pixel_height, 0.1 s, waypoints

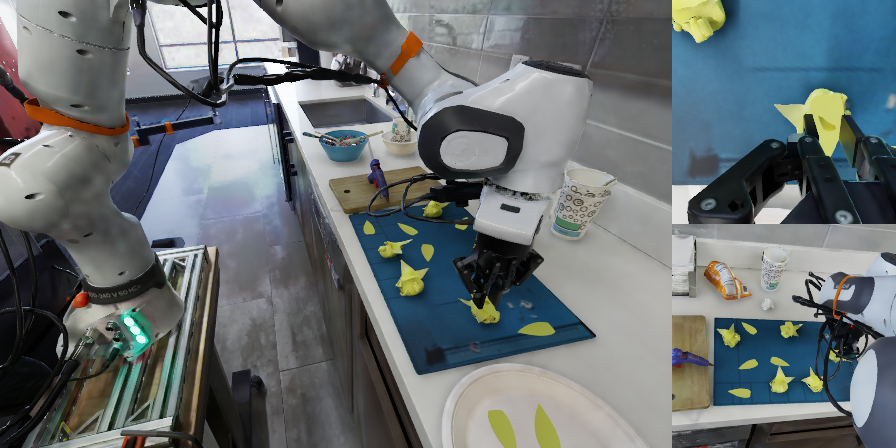R 230 406 381, 0 100 0, 99 0 17, 24. Camera 451, -2 55 83, 100 4 0

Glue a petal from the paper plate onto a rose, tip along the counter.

R486298045500499499476
